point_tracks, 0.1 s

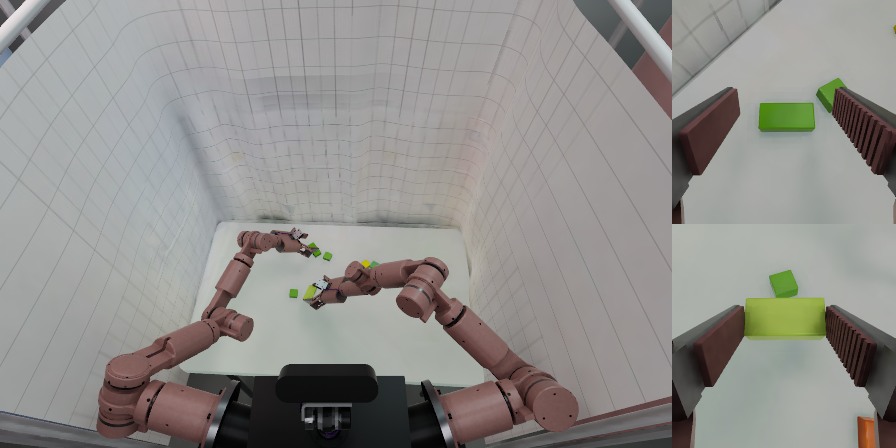R -85 243 1356, -59 21 78, 40 -76 50, 56. L -95 72 1479, 57 7 82, 57 68 -46, 66. Camera 1340, -1 -55 -83
0: (331.6, 290.9, 1.262)
1: (307.0, 302.7, 1.337)
2: (316.4, 284.2, 1.375)
10: (290.1, 241.9, 1.381)
11: (317.3, 250.9, 1.459)
12: (305.1, 235.1, 1.498)

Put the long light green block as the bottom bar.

0: (330.3, 294.3, 1.282)
1: (306.5, 304.2, 1.359)
2: (314.5, 288.4, 1.392)
10: (290.1, 241.9, 1.381)
11: (317.3, 251.0, 1.459)
12: (304.9, 235.0, 1.499)
